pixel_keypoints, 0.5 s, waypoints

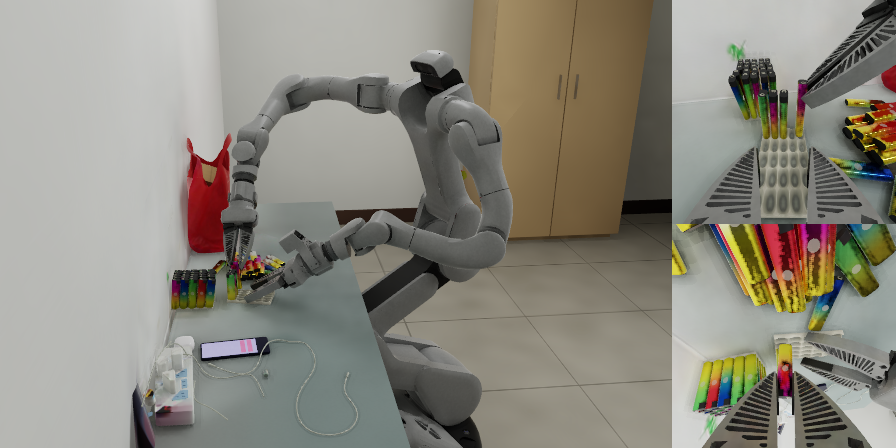R -275 109 1866, -3 91 -41, 99 -3 -14, 19. L -226 184 1847, -85 46 27, 11 -34 93, 65. Base. Camera 826, 0 -94 -34

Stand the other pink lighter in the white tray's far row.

R404501499394560498405560499 L454573500421593499415611503 B500500500
